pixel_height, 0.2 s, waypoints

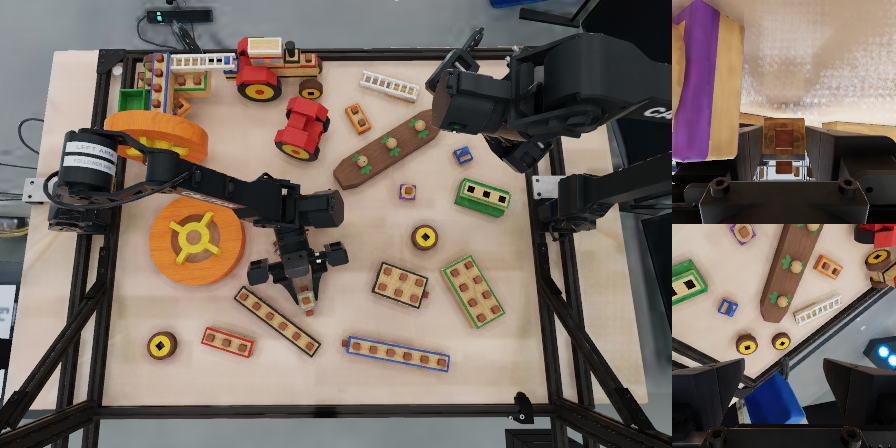R 200 552 278, -6 89 45, -77 -33 54, 70. L -59 782 13, 19 48 -85, 97 3 23, 31. Camera 805, 0 98 20, 100 0 0

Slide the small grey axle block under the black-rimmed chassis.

R469115253500500500502 L307296014500499497469
